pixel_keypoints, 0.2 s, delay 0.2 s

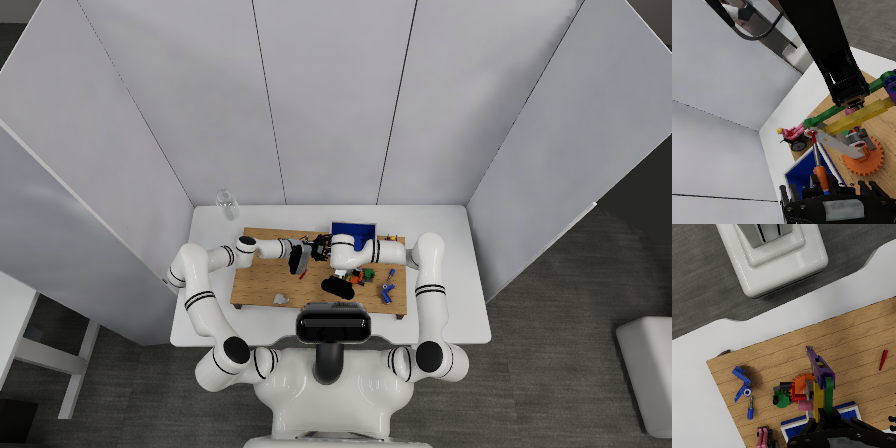R 39 159 1312, 7 29 95, -93 -31 17, 7. L -16 81 1362, 77 2 63, -28 90 32, 13. Camera 1510, 2 -48 -87

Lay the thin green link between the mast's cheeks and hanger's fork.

R509565505514573506509571505 L467536500495538498496532502
